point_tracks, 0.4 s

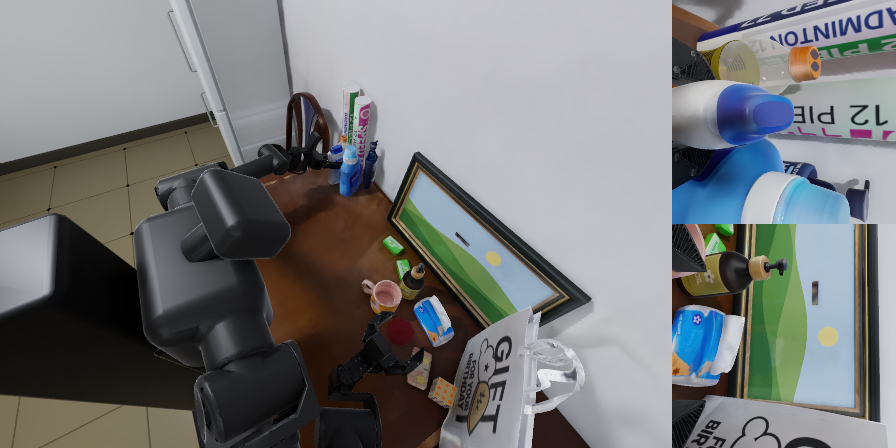R 211 293 731, 78 -27 56, 57 66 -48, 108. L 11 -299 1260, 80 -10 59, 48 70 -53, 48. Camera 949, 0 -60 -80
0: (382.4, 353.5, 0.664)
1: (396.4, 311.0, 0.762)
2: (429.3, 350.6, 0.700)
10: (317.3, 160.2, 1.188)
11: (341.9, 165.6, 1.242)
12: (335.0, 157.4, 1.277)

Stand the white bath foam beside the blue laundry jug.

0: (382.4, 353.5, 0.664)
1: (396.4, 311.0, 0.762)
2: (429.3, 350.5, 0.700)
10: (317.2, 160.4, 1.189)
11: (342.4, 166.5, 1.240)
12: (334.2, 156.7, 1.282)
